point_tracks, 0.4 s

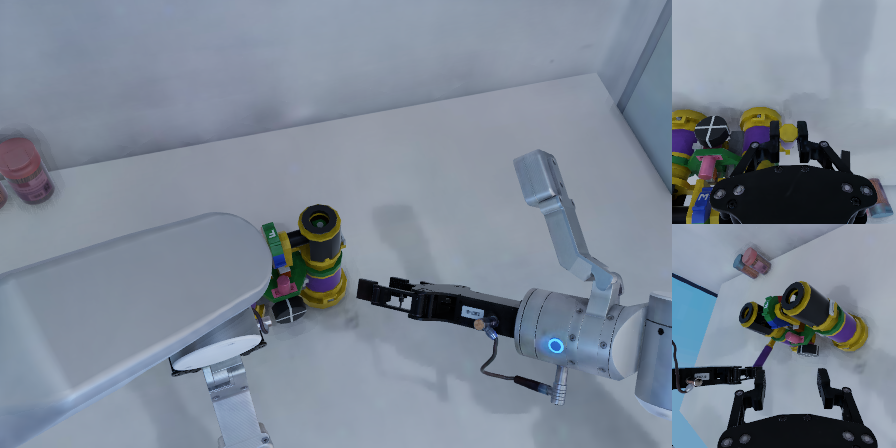R 51 63 654, -80 -13 59, 59 3 81, 49. L -116 134 690, -11 35 93, -93 28 -21, 15. Camera 744, 0 -54 -84
0: (509.7, 317.0, 0.583)
1: (370.2, 291.6, 0.626)
2: (408.2, 288.4, 0.681)
10: (213.0, 333.6, 0.579)
11: (202.8, 363.2, 0.687)
12: (236.8, 351.8, 0.694)

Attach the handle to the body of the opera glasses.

0: (509.9, 317.0, 0.583)
1: (370.1, 291.7, 0.626)
2: (408.7, 288.3, 0.682)
10: (228.8, 383.6, 0.594)
11: (211.8, 385.9, 0.707)
12: (242.2, 375.4, 0.714)
